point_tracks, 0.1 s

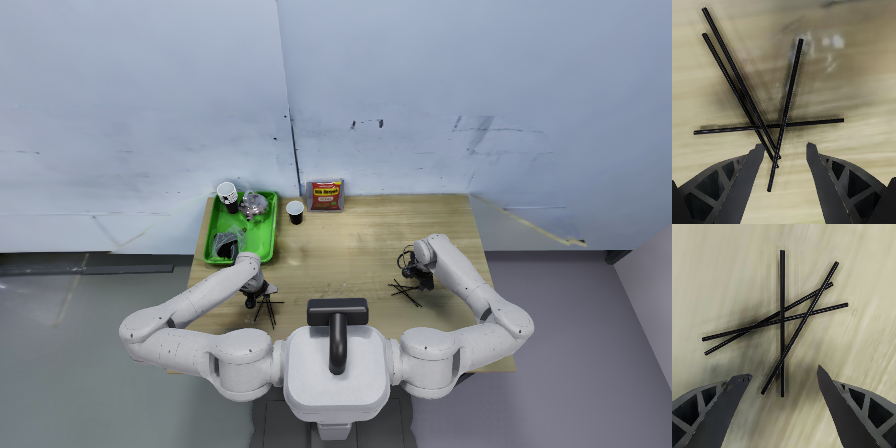R 298 221 1367, -2 56 83, -34 -78 52, 56. L -273 266 1334, 0 47 88, -100 -7 4, 37. Camera 1309, 1 -56 -83
0: (422.5, 268.1, 1.268)
1: (420.3, 291.8, 1.347)
2: (411.0, 274.1, 1.387)
10: (254.9, 286.1, 1.229)
11: (253.5, 296.1, 1.336)
12: (269.0, 297.4, 1.333)

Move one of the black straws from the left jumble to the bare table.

0: (423.3, 268.0, 1.267)
1: (421.2, 291.7, 1.347)
2: (412.0, 274.0, 1.387)
10: (252.1, 292.7, 1.224)
11: (253.7, 300.3, 1.334)
12: (265.3, 303.4, 1.328)
